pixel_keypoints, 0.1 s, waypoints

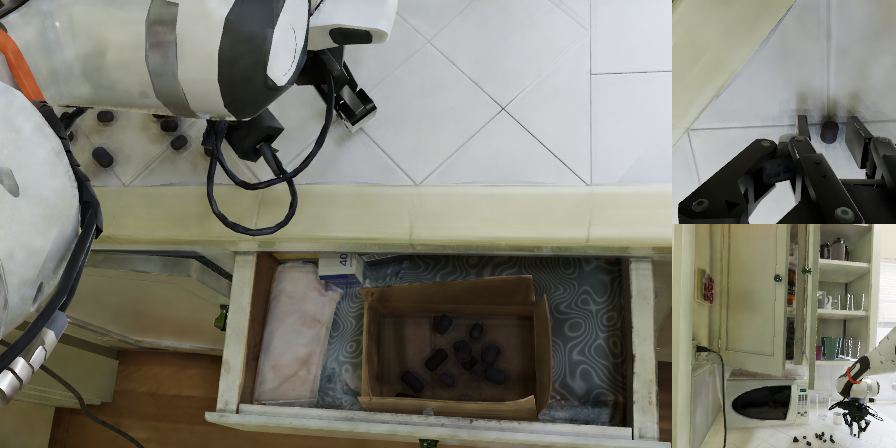R 8 -113 787, 26 31 91, -55 -73 41, 33. Camera 711, -26 -30 -92

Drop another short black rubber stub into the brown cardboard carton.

R473228503522347504495297502
